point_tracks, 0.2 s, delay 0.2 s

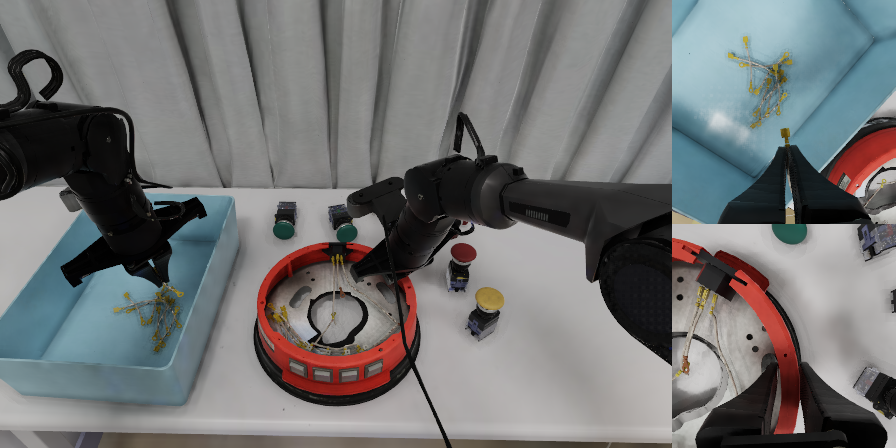R 85 68 665, -11 50 86, 88 -35 32, 18. L -223 63 574, 3 65 76, 78 -49 38, 2. Camera 552, -1 -75 -66
0: (416.6, 231.2, 0.561)
1: (383.8, 276.2, 0.659)
2: (405.5, 266.2, 0.671)
10: (120.9, 209.9, 0.482)
11: (166.4, 269.4, 0.578)
12: (149.9, 278.8, 0.570)

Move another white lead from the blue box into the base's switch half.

0: (418.4, 233.6, 0.564)
1: (387.2, 278.8, 0.661)
2: (406.3, 270.6, 0.671)
10: (228.6, 215.3, 0.470)
11: (259.5, 272.7, 0.567)
12: (245.0, 280.7, 0.561)
